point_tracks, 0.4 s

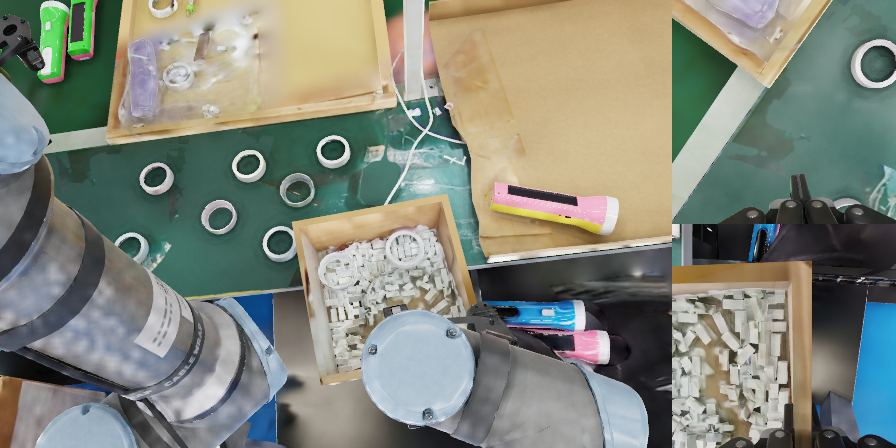R 86 171 670, 10 25 96, 19 95 -26, 12. L -442 -125 826, 13 39 91, 64 66 -38, 1. Camera 763, -13 -40 -91
0: (409.0, 364.4, 0.555)
1: (403.5, 351.2, 0.674)
2: (409.3, 377.7, 0.666)
10: (-16.3, 91.1, 0.717)
11: (44.0, 144.4, 0.823)
12: (38.0, 136.1, 0.830)

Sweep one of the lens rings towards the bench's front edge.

0: (413.5, 401.5, 0.541)
1: (409.4, 386.2, 0.659)
2: (412.9, 403.7, 0.654)
10: (-16.3, 91.1, 0.717)
11: (43.9, 144.3, 0.823)
12: (38.0, 136.2, 0.830)
